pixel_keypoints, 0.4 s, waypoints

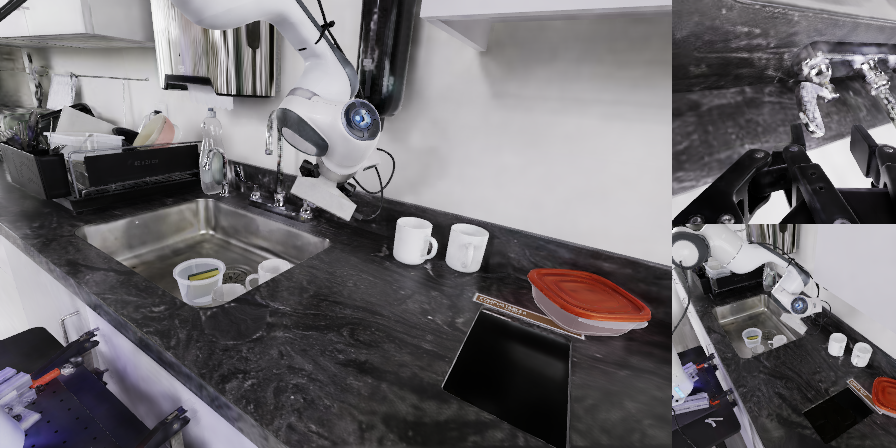R -36 -85 863, -22 24 94, -88 -46 -9, 40. Camera 497, 7 -93 -36

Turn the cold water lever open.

R485433527487467522469453524
